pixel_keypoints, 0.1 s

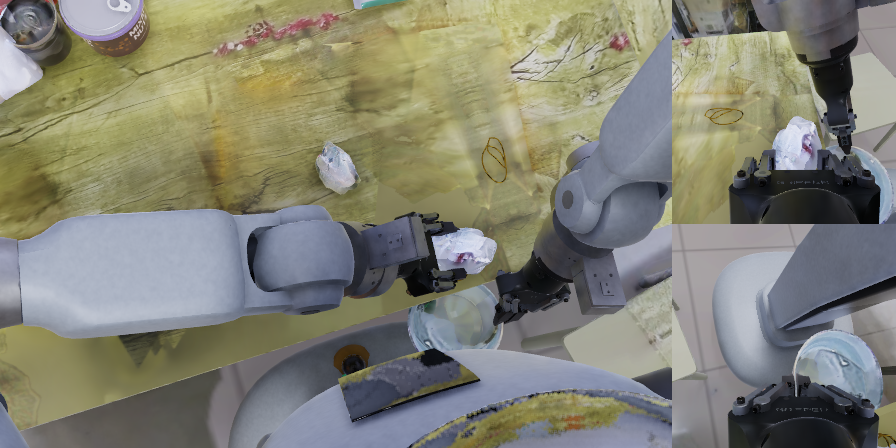R 213 128 1057, -23 52 82, -96 -1 -26, 4. L 154 33 984, 64 -1 77, 21 96 -16, 45. Camera 1003, 0 -19 -98

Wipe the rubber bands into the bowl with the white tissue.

R702583500669645499656646501 L572577497634607497622535497
